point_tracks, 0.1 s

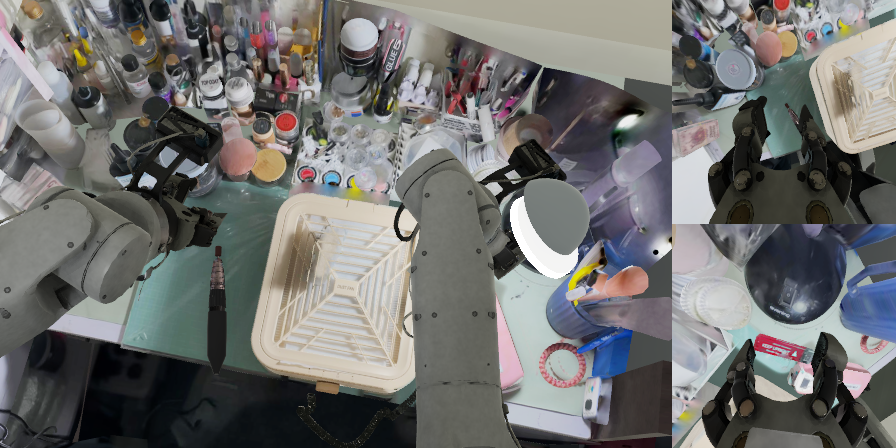R 219 22 1028, 41 17 90, 55 74 -39, 82. L -165 -17 926, 26 -15 95, 86 48 -16, 41. Camera 1027, 0 -30 -95
0: (475.3, 225.5, 0.920)
1: (473.5, 212.5, 1.048)
2: (520.3, 268.6, 1.008)
10: (153.1, 224.3, 0.811)
11: (222.0, 221.8, 0.921)
12: (181.0, 198.1, 0.931)

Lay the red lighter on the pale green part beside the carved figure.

0: (469.8, 225.1, 0.917)
1: (473.1, 214.7, 1.041)
2: (513.4, 261.4, 1.008)
10: (153.0, 224.2, 0.811)
11: (222.2, 221.8, 0.921)
12: (180.5, 197.6, 0.931)
